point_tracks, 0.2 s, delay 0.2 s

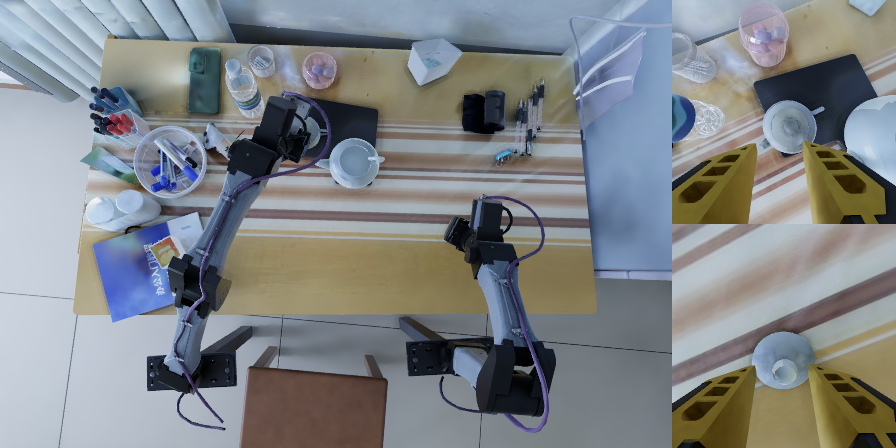R 311 23 1147, 9 -17 98, 91 41 -1, 48. L -96 -209 1088, 22 -39 89, 90 43 -4, 40. Camera 1173, 1 -9 -100
0: (476.7, 243.8, 1.029)
1: (453.6, 227.6, 1.147)
2: (479.6, 239.3, 1.146)
10: (275.9, 144.3, 0.980)
11: (305.4, 137.0, 1.087)
12: (281.6, 125.9, 1.089)

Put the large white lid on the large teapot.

0: (475.5, 243.7, 1.038)
1: (460.9, 232.1, 1.156)
2: (470.1, 236.3, 1.156)
10: (236.4, 143.4, 0.908)
11: (271.0, 131.4, 1.012)
12: (244.3, 121.3, 1.014)
